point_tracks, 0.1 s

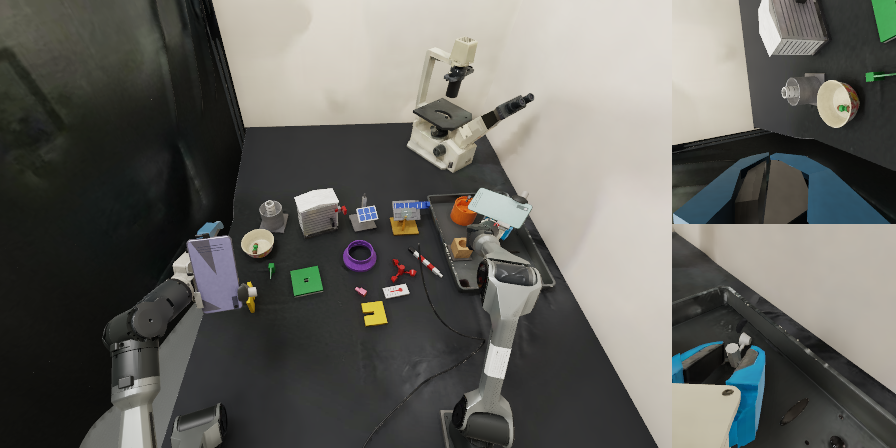R 568 2 1086, 60 -14 79, 73 50 -46, 32. L -256 53 738, 17 -34 92, -7 93 36, 48. Camera 858, -1 -66 -75
0: (493.5, 229.8, 0.991)
1: (493.4, 220.7, 1.098)
2: (507.9, 228.3, 1.074)
10: (197.5, 271.5, 0.627)
11: (227.8, 259.6, 0.750)
12: (226.2, 233.4, 0.726)

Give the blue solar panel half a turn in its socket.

0: (491.9, 229.0, 0.977)
1: (491.6, 219.3, 1.084)
2: (506.4, 227.1, 1.061)
10: (197.5, 271.3, 0.627)
11: (227.8, 259.7, 0.750)
12: (226.2, 233.2, 0.726)
